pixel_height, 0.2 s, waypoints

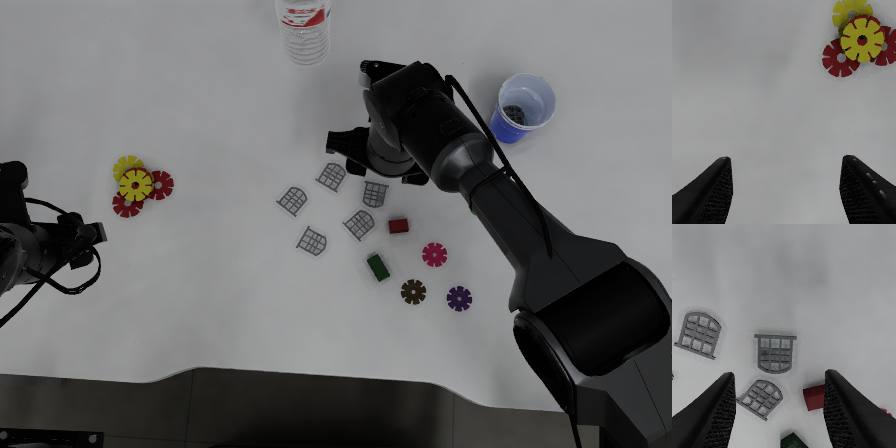R 60 794 270, -2 100 5, 99 3 -16, 44. L -307 731 156, -9 97 24, 95 1 30, 57. Camera 874, 0 97 24, 100 0 0

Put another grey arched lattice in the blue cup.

R375187047495504498501 L053251143499500500501
